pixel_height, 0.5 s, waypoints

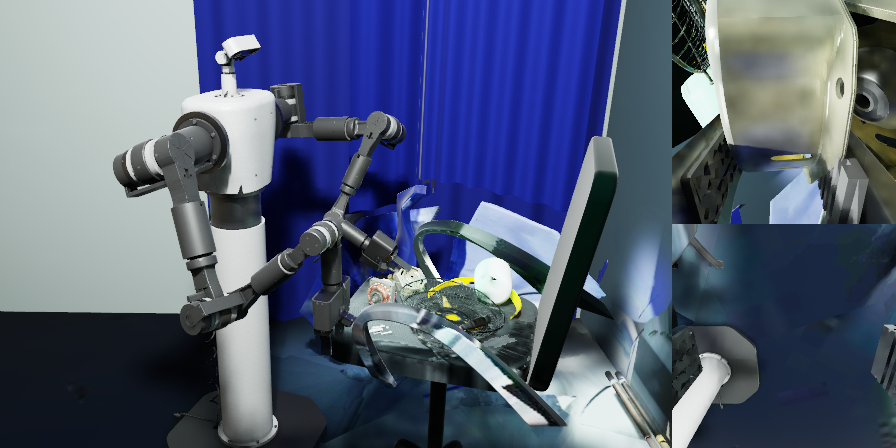R -7 783 1333, 2 100 0, -35 1 -94, 80. L 217 826 1839, 81 49 -31, -26 78 57, 31. Camera 884, 0 34 94, 100 0 0

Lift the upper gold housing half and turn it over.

L408262092500500500469
